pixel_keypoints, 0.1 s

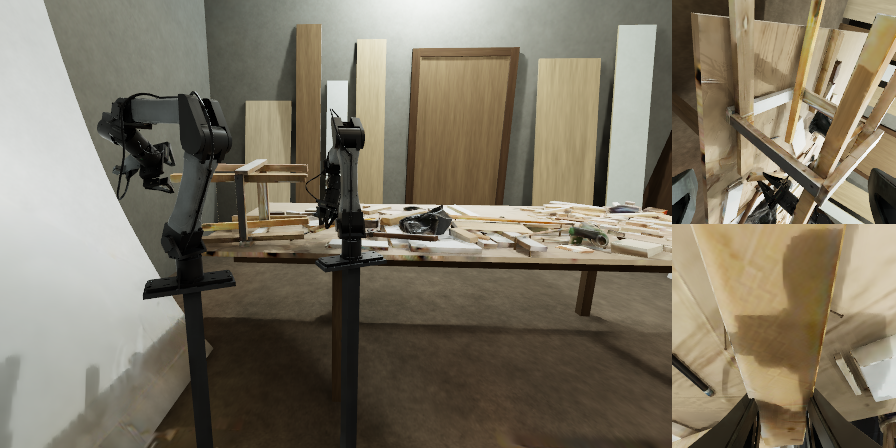R -44 2 1304, -26 96 6, 74 24 -63, 29. L -501 -143 1010, 15 43 89, -17 -88 45, 98. Camera 333, 1 -98 -20

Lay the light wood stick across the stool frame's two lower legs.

R498448469483492462487494479 L309393500336404502334456498
